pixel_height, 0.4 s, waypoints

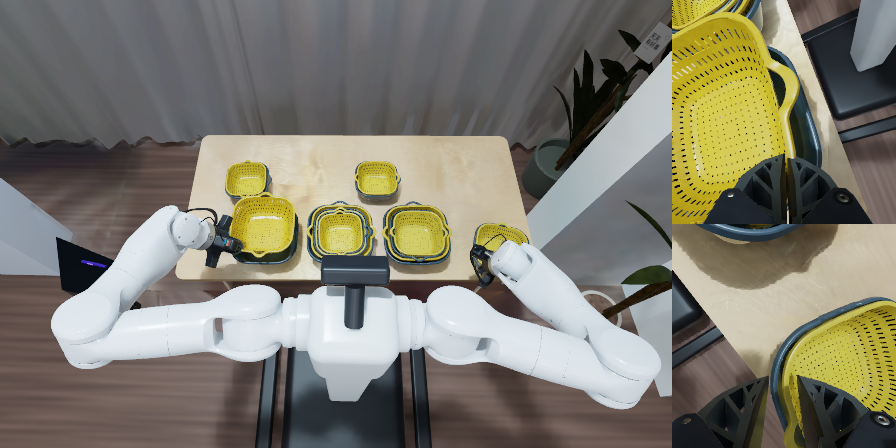R 461 1148 455, 4 93 35, 56 -31 77, 21. L -288 1094 490, 42 89 17, -29 31 -91, 2. Camera 1240, 0 89 46, 100 0 0

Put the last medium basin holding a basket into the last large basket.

R484267077500500500479 L242254102500498499498
